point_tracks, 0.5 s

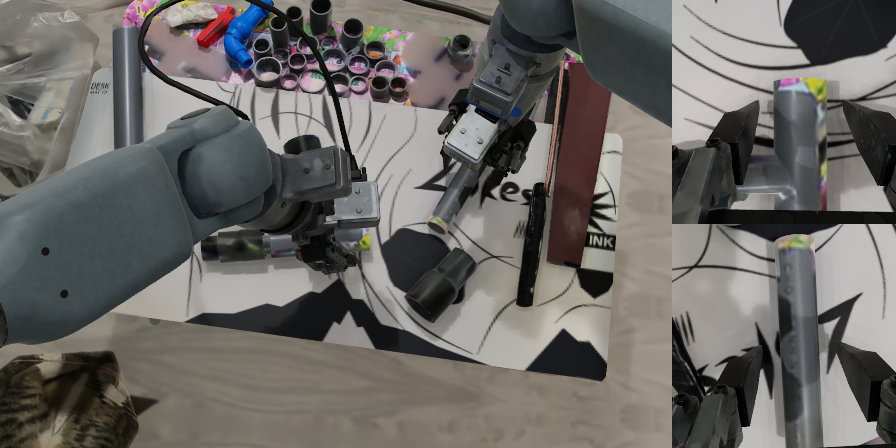R 150 -56 1100, -14 53 84, -86 -49 17, 52. L 19 15 1079, 41 21 89, 8 96 -27, 54. Camera 1043, 0 -33 -94
0: (497.0, 108.6, 1.000)
1: (495.8, 190.2, 1.094)
2: (440.5, 159.9, 1.106)
10: (305.9, 213.9, 0.972)
11: (355.7, 270.0, 1.069)
12: (349.9, 205.9, 1.089)

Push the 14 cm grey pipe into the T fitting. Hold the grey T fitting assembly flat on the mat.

0: (495.3, 110.8, 1.002)
1: (474.5, 180.9, 1.101)
2: (459.1, 172.5, 1.105)
10: (306.8, 213.9, 0.976)
11: (354.3, 246.1, 1.079)
12: (352.7, 228.9, 1.085)
